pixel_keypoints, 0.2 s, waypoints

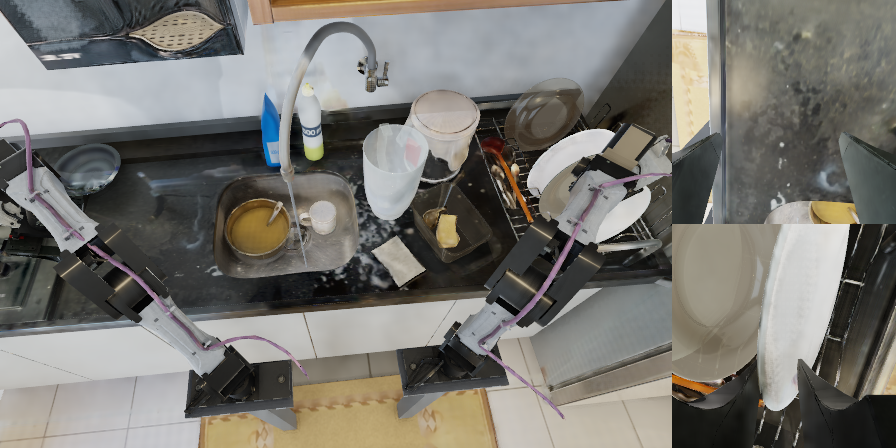R 551 -52 849, 61 4 79, 38 86 -34, 26. L -560 43 822, -45 55 70, -17 -83 54, 86. Camera 1087, -3 -52 -85

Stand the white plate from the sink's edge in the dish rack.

R747452491747448490759471493 L234481500241497502231565498
